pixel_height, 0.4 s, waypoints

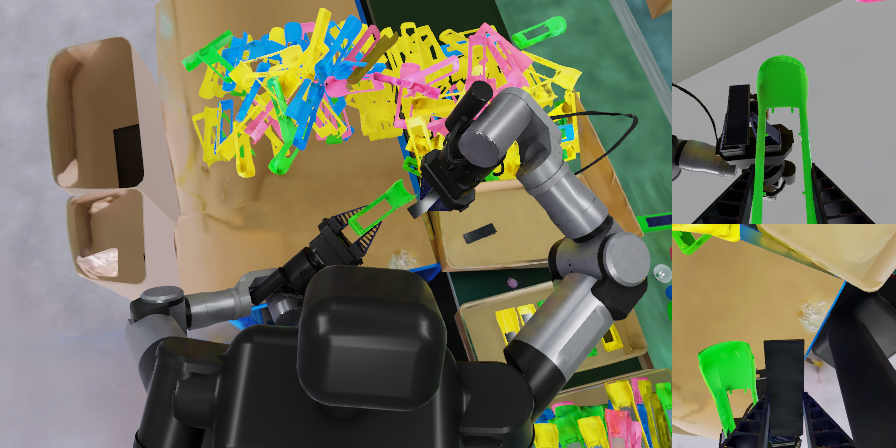R 196 919 360, -15 99 0, 57 8 -82, 26. L 86 965 345, 73 -42 53, -63 -11 77, 41. Camera 1231, 1 95 32, 100 -1 0

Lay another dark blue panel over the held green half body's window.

R387203330503492503496 L372216267500500500490
